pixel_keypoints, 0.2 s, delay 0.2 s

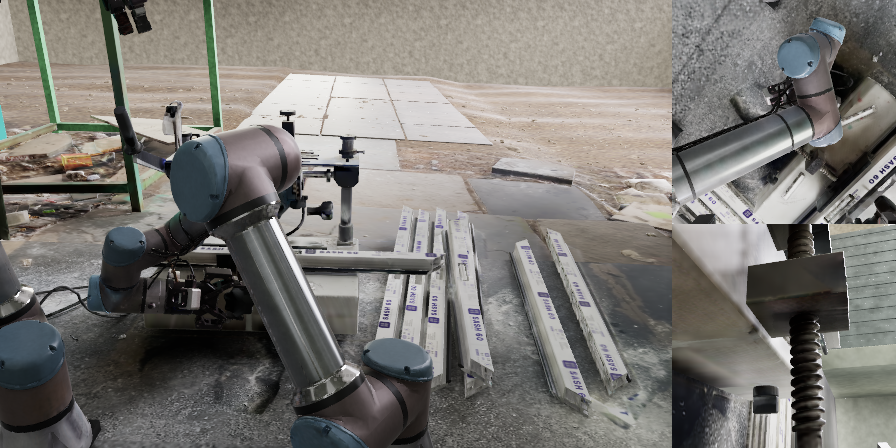R -204 172 1245, 92 11 37, 25 -90 -36, 76. L -352 -337 982, 24 86 45, -60 -23 76, 87. Camera 772, 1 -93 -37

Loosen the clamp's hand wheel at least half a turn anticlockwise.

R355636502412643498407591500 L274123500292218502313215498
